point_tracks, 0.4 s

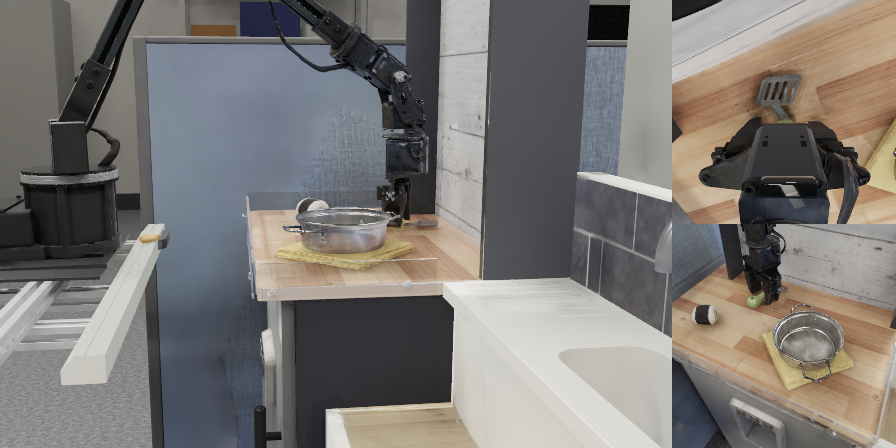R 73 -11 903, 2 98 20, -24 20 -95, 43. Camera 178, 0 -98 -19
0: (396.5, 114.5, 0.879)
1: (400.7, 210.2, 0.933)
2: (392.0, 219.9, 0.873)

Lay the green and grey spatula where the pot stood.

0: (396.3, 117.4, 0.879)
1: (398.8, 213.2, 0.933)
2: (390.0, 222.7, 0.872)
